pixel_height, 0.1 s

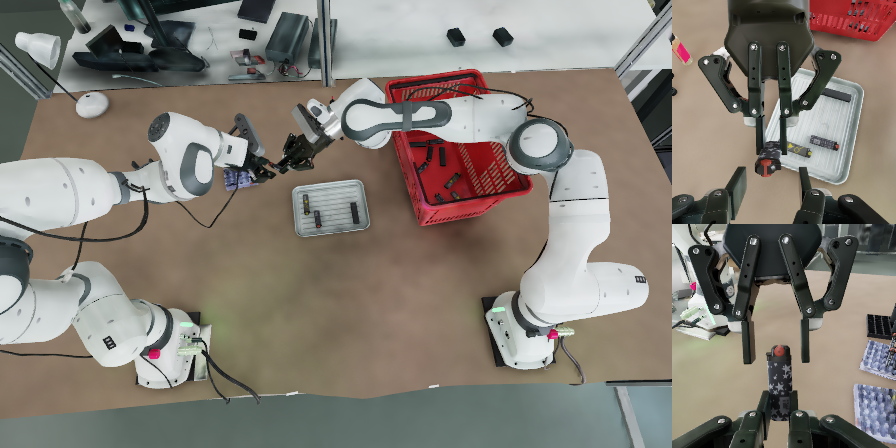R -170 930 599, -77 51 -39, -44 1 90, 19. L -207 904 577, 48 84 24, 45 0 -90, 46. Camera 1166, -1 91 41, 100 1 0

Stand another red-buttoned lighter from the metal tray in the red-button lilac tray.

R282167235500500500481 L270166266501501498499
